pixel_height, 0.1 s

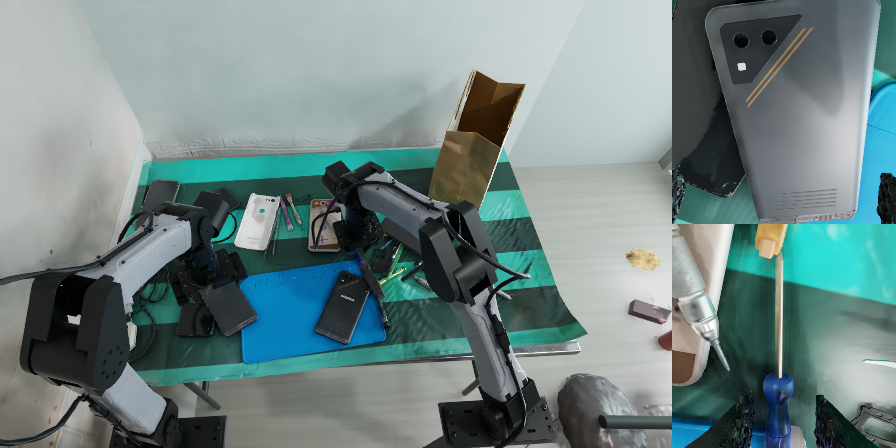R 52 847 497, 2 100 0, 96 -1 29, 32. L -252 804 369, -2 100 -4, 88 4 47, 94. Camera 864, 0 83 56, 100 0 0

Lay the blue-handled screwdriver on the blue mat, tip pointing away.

R356250013500500500499 L218287060504488505501
